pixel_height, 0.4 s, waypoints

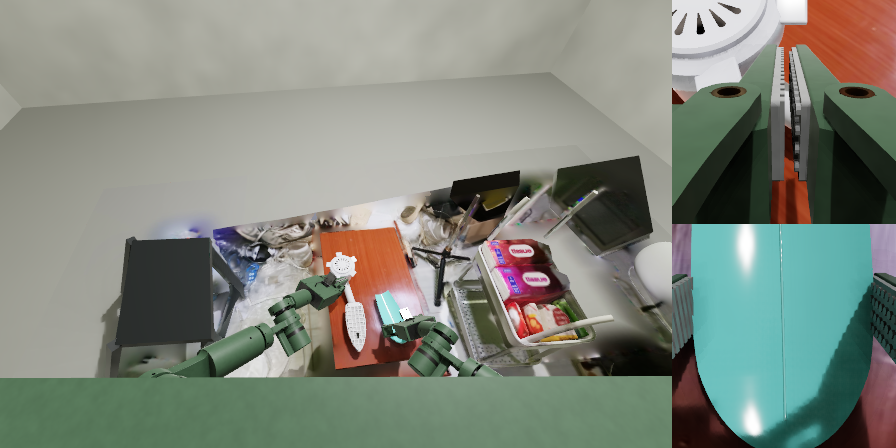R 207 982 339, -12 92 38, 95 0 31, 73. L 29 909 461, 47 69 55, 77 -1 -64, 3. Base. Camera 1007, 0 79 62, 100 0 0

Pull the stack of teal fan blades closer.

R396325017500498500511 L337282085500500500501 B500500500
